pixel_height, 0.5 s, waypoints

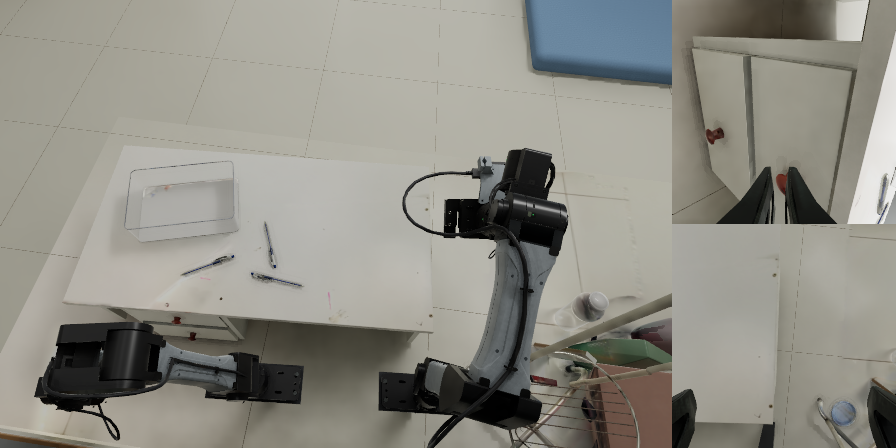R 269 681 366, 2 88 48, 100 -1 -3, 98. L -459 1005 215, 3 70 71, 2 -71 70, 10. Camera 1258, 1 89 46, 100 -1 0

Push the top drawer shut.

R475220577500500500500 L152342181505505501490
